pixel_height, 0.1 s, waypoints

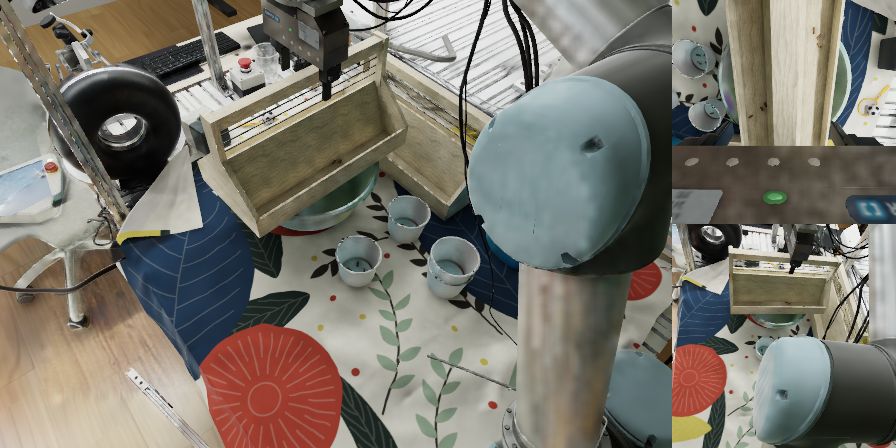R -46 414 634, 0 100 0, -67 0 74, 102. Camera 705, 1 79 61, 100 -1 0

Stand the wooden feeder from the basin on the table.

R305081287500500501499
